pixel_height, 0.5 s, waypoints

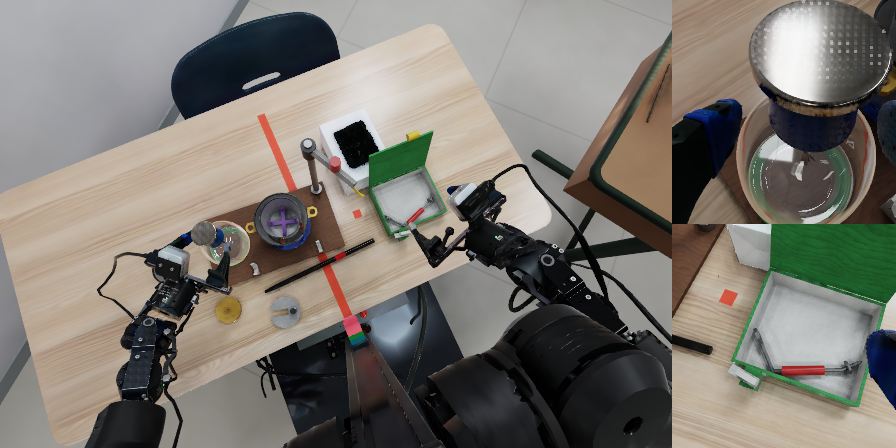R 173 580 145, -53 62 59, 74 0 67, 92. L -245 644 98, 31 38 87, 94 0 -33, 69. Camera 770, 0 98 20, 100 0 0

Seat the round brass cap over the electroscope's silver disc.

R433210190500500500501 L201275124490501504486
